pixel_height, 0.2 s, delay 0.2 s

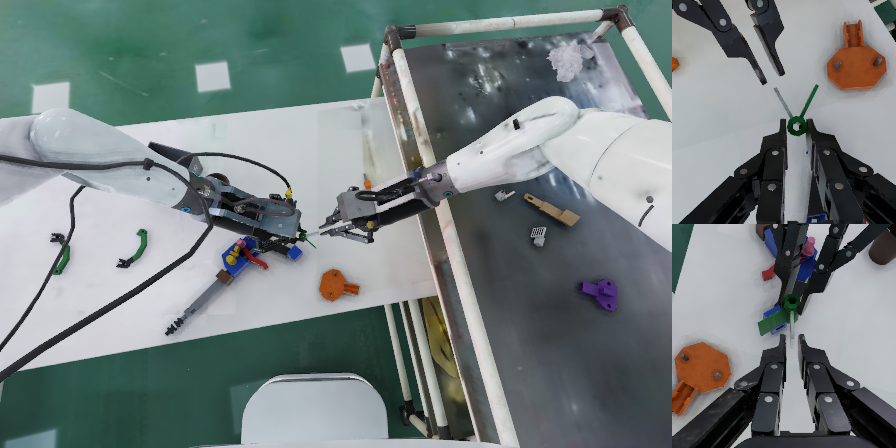R 13 665 210, -69 72 -9, -26 -13 96, 10. L -43 683 202, 56 83 1, -23 17 -96, 15. Camera 809, 5 95 32, 100 -5 0

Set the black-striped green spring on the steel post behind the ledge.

R333226155500501499500 L267230115490471498485
